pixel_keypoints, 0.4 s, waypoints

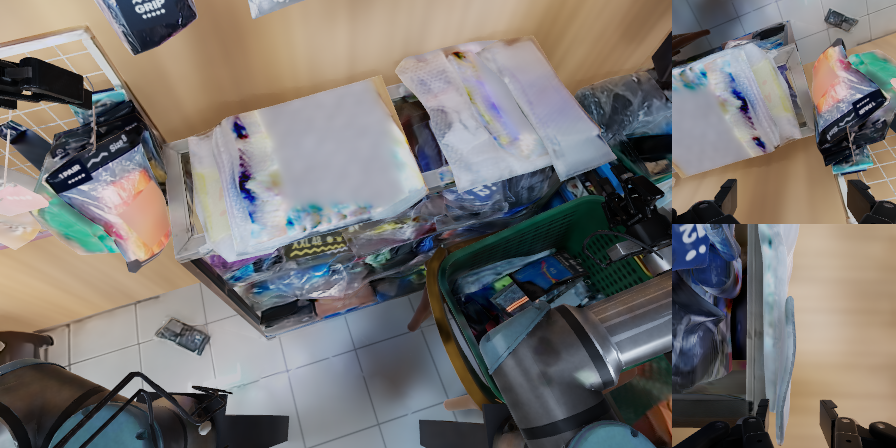R 580 -100 847, -28 -86 42, -4 -43 -90, 45. L -333 -145 472, 8 -5 100, -100 -3 7, 88. Camera 776, -4 -43 -90

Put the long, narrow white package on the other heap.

R794475526753418523770392525
